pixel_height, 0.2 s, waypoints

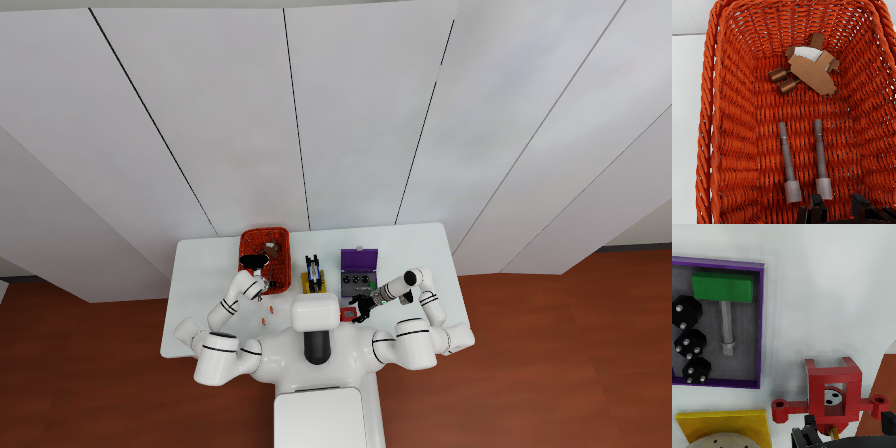R 68 1326 389, -57 81 -10, 17 0 -99, 61. L -268 1344 505, -1 93 38, 100 0 1, 30. Camera 1420, 0 87 50, 100 0 0

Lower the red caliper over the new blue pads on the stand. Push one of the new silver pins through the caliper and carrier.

R354311092500500500501 L268284075500500500499
